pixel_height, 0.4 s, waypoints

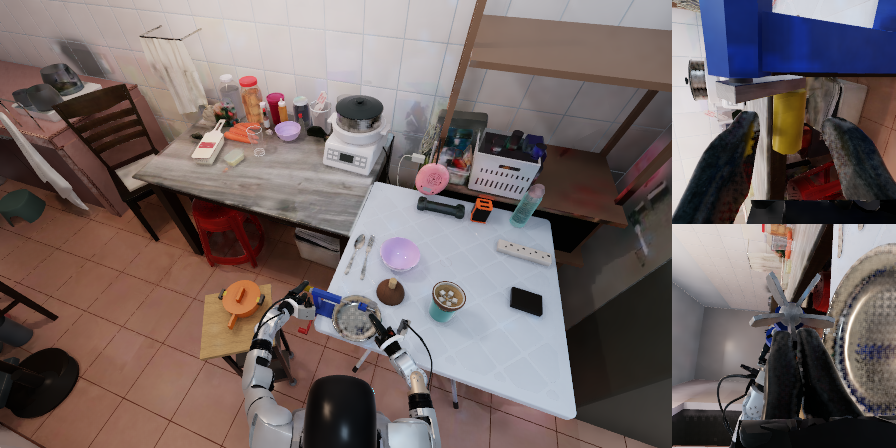R 94 926 402, -51 -1 86, 6 100 5, 3. L -119 953 516, 47 35 81, -12 93 -34, 43. Camera 1034, -1 76 65, 100 2 0

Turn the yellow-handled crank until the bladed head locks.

R365316117503495502497 L306288084500500500457
